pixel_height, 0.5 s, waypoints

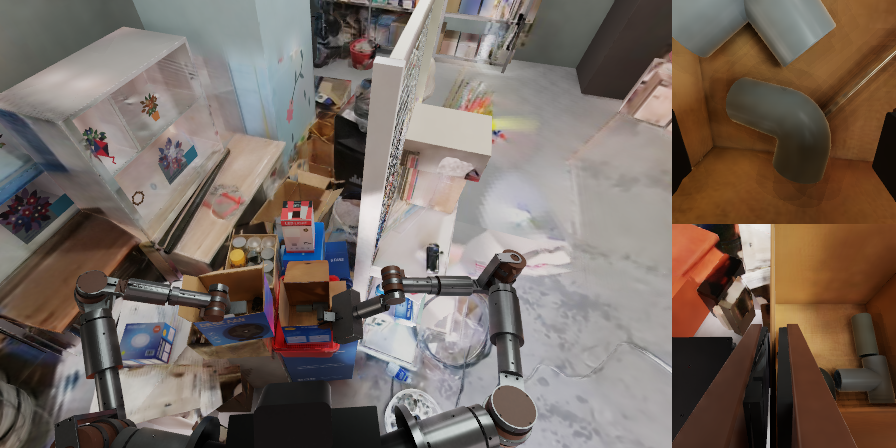R -41 1027 399, -71 70 1, -3 -5 100, 3. L -395 1169 458, -15 99 2, 98 15 16, 72. Camera 1453, 0 78 62, 100 0 0

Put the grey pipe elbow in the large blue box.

R324325424500500499497 L219309413499498500500
